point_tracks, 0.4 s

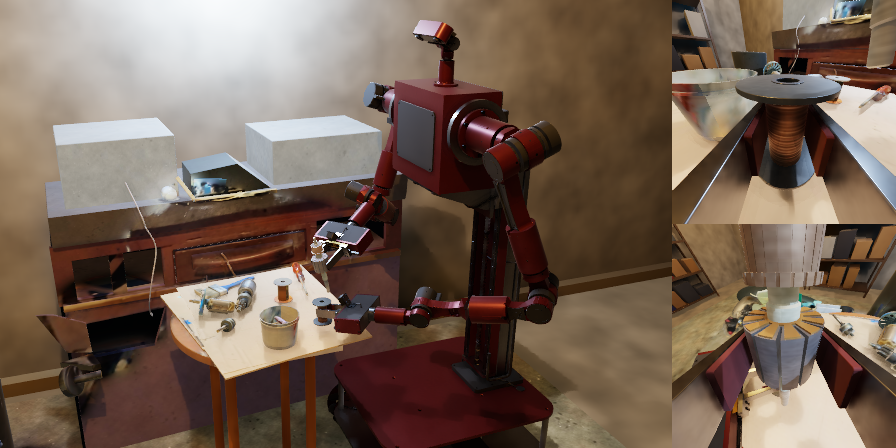R -38 110 1878, -55 63 -54, -77 -15 61, 47. L -37 247 1890, -91 -2 42, 40 -33 85, 27. Camera 950, 0 -94 -34
0: (345.5, 235.5, 1.943)
1: (331.6, 264.8, 1.857)
2: (313.6, 260.4, 1.898)
10: (361.9, 313.6, 1.839)
11: (326.5, 306.7, 1.909)
12: (319.6, 313.9, 1.870)

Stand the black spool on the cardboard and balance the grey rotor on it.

0: (347.3, 246.9, 1.946)
1: (326.6, 268.5, 1.859)
2: (320.6, 266.8, 1.871)
10: (362.4, 322.5, 1.855)
11: (325.5, 315.7, 1.914)
12: (322.5, 318.7, 1.897)
